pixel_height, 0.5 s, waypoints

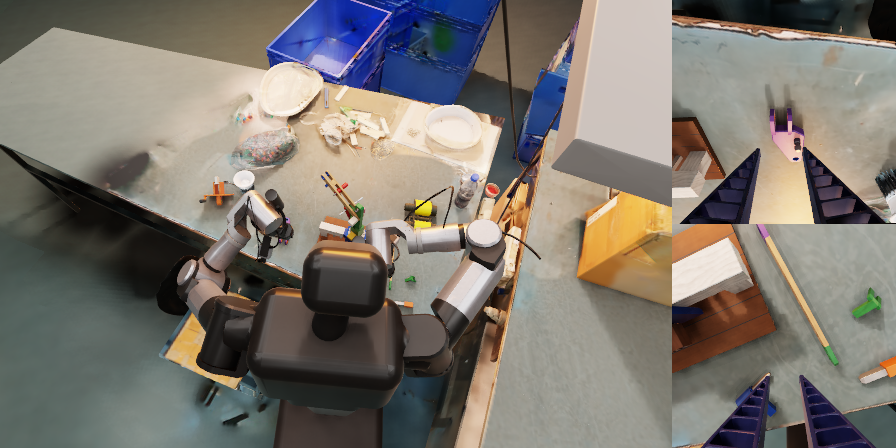R 152 1148 460, 13 97 20, 80 2 -60, 31. L -182 1143 594, 6 98 19, -95 0 30, 43. Camera 1221, 1 87 49, 100 -1 0

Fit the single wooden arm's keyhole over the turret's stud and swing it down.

R394269078502444497501 L281235078500500500501
